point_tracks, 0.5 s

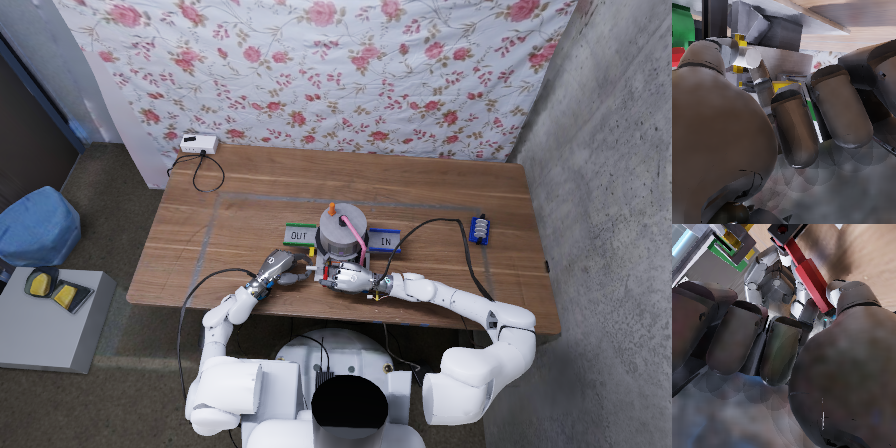R -37 197 1269, -62 2 78, 67 53 52, 12, tips -54 -152 226, -53 -173 228, -21 -142 134, -1 -145 130, 17 -145 120. L -86 150 1312, 70 18 69, 9 -98 16, 11, tips -72 156 213, -72 178 214, -35 150 115, -15 151 116, 7 157 113. Camera 1264, 2 -51 -86
0: (348.5, 287.6, 1.175)
1: (321.5, 281.6, 1.261)
2: (328.2, 285.9, 1.277)
3: (-0.054, -0.152, 0.226)
4: (-0.053, -0.173, 0.228)
5: (-0.021, -0.142, 0.134)
6: (-0.001, -0.145, 0.130)
7: (0.017, -0.145, 0.120)
10: (282.9, 264.1, 1.228)
11: (311.2, 263.3, 1.314)
12: (310.3, 272.5, 1.309)
13: (-0.072, 0.156, 0.213)
14: (-0.072, 0.178, 0.214)
15: (-0.035, 0.150, 0.115)
16: (-0.015, 0.151, 0.116)
17: (0.007, 0.157, 0.113)

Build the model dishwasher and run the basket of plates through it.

0: (348.5, 287.5, 1.175)
1: (322.8, 282.4, 1.264)
2: (326.9, 285.1, 1.274)
4: (-0.053, -0.172, 0.228)
10: (285.4, 264.1, 1.228)
11: (313.5, 265.1, 1.313)
12: (312.8, 271.0, 1.309)
